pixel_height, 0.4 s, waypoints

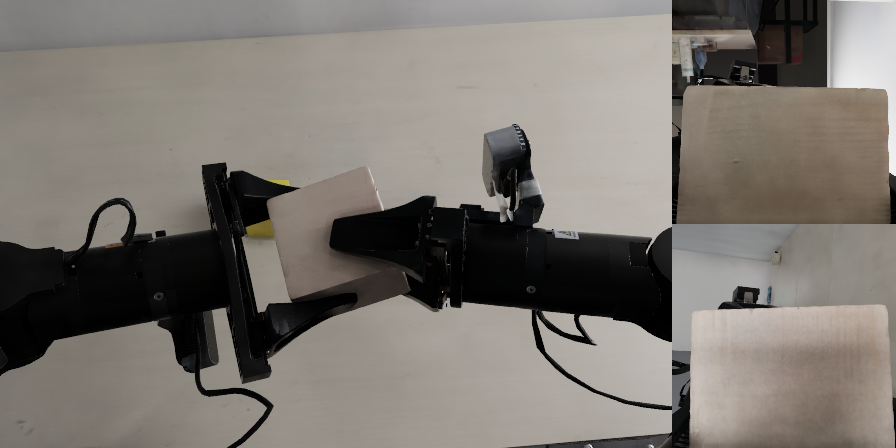R 19 380 171, -96 20 19, 22 97 10, 79. L -11 381 171, 94 20 26, -26 -4 96, 81. Camera 705, 0 89 45, 100 0 0

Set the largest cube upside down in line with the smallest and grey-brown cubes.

R360250326500500500459 L321252324500500501519
